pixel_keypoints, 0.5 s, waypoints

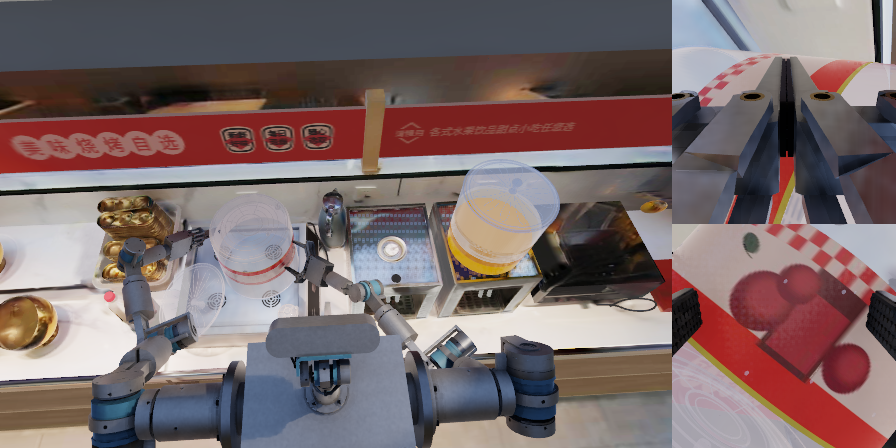R -168 109 1500, -65 -28 71, -27 95 12, 92. L -451 27 1542, 51 -27 82, 36 -80 -48, 0. Camera 1613, 0 -57 -82

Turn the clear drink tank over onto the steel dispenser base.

R474561501458520500449567502 L356526500382509499381515499
